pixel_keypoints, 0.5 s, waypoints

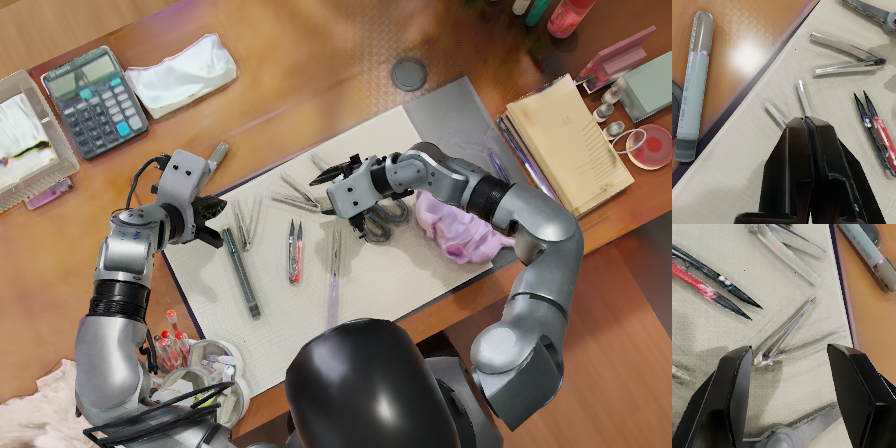R -21 -43 919, -79 21 57, -37 -91 -18, 40. L -167 -29 871, 45 -25 86, 86 39 -34, 0. Camera 944, 0 -19 -98

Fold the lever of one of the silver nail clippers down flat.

R556435502494491496483429502 L355491521406453523394445519
